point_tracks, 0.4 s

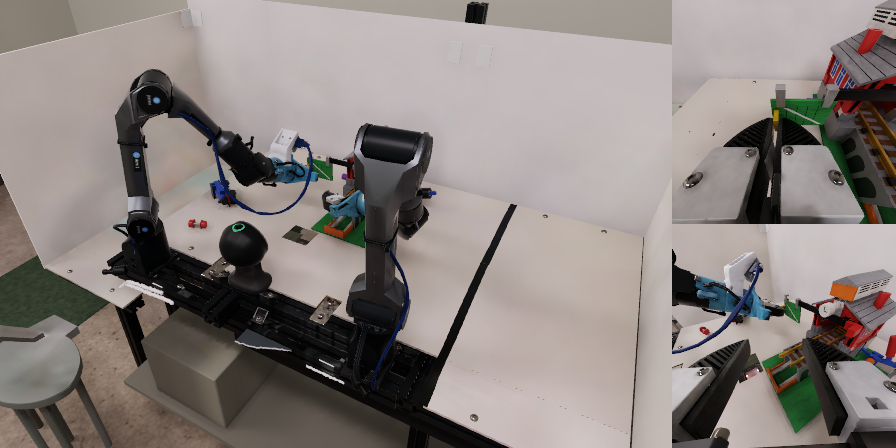R 19 -73 1092, -49 -27 83, 86 -29 42, 70. L -82 -141 1262, 42 -10 90, 89 26 -39, 5. Camera 840, 0 -82 -57
0: (373.2, 204.2, 0.993)
1: (327.4, 197.4, 1.074)
2: (360.6, 187.3, 1.111)
10: (281.7, 171.0, 1.154)
11: (309.4, 172.2, 1.257)
12: (301.3, 170.2, 1.267)

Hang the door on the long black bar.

0: (373.3, 204.2, 0.993)
1: (327.4, 197.3, 1.074)
2: (360.6, 187.3, 1.111)
10: (283.5, 171.7, 1.151)
11: (310.5, 171.9, 1.255)
12: (304.0, 170.2, 1.263)
